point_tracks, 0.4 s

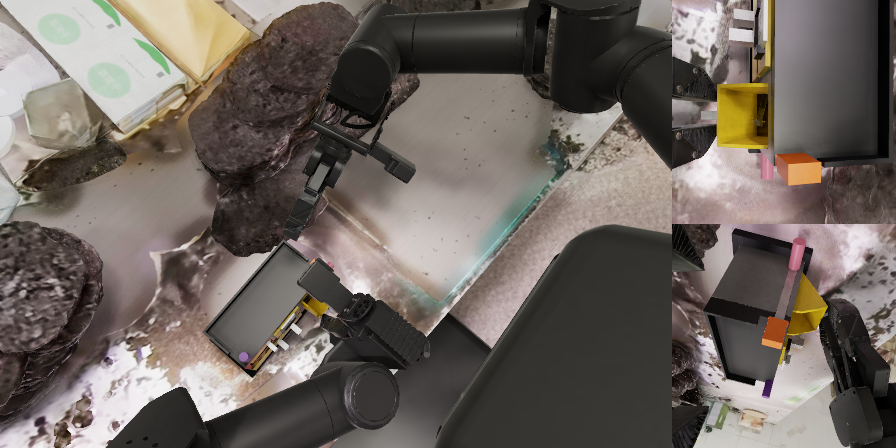R -72 20 811, -44 84 33, -12 30 -95, 108. L -3 159 883, -29 7 95, 62 -74 24, 23. Camera 946, 0 -31 -95
0: (323.4, 172.1, 0.772)
1: (299.0, 224.4, 0.872)
2: (282.8, 250.2, 0.751)
10: (357.0, 321.9, 0.769)
11: (342.0, 304.2, 0.888)
12: (326.9, 323.3, 0.878)

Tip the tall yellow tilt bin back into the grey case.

0: (323.4, 172.1, 0.772)
1: (299.1, 224.4, 0.872)
2: (282.8, 250.3, 0.751)
10: (357.4, 321.9, 0.769)
11: (341.0, 306.1, 0.888)
12: (329.0, 321.2, 0.880)
